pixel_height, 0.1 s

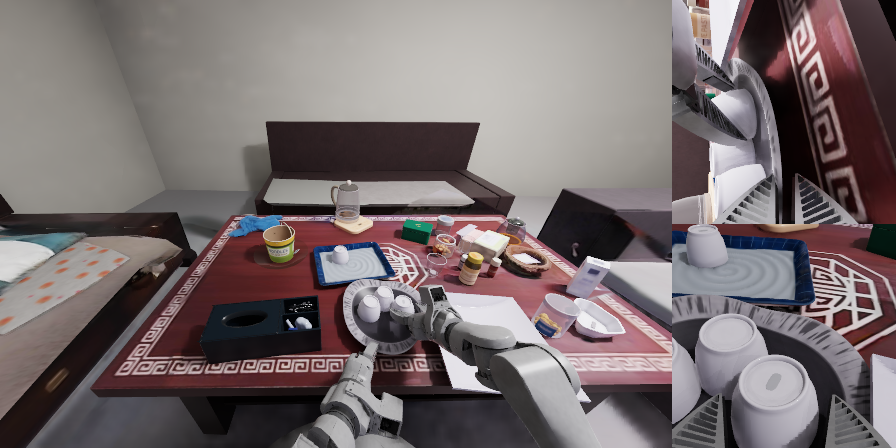R 221 582 485, -14 61 78, 98 -3 20, 77. L 107 592 367, 39 42 82, -18 91 -38, 11. Base. Camera 624, 1 50 87, 100 -1 0

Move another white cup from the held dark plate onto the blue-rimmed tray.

R406309043500501499492 L374348032500500500495 B500500500
